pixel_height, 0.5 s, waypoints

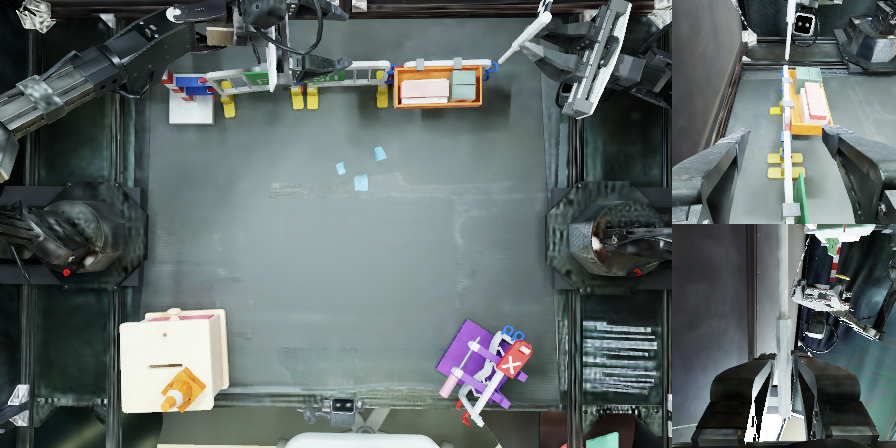R 246 604 260, -95 1 31, -31 7 -95, 11. L -7 634 274, 96 28 5, 6 -1 -100, 56. Camera 853, -3 100 2, 100 3 0

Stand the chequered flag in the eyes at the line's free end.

R530035235491507503489 L343040219500500499501
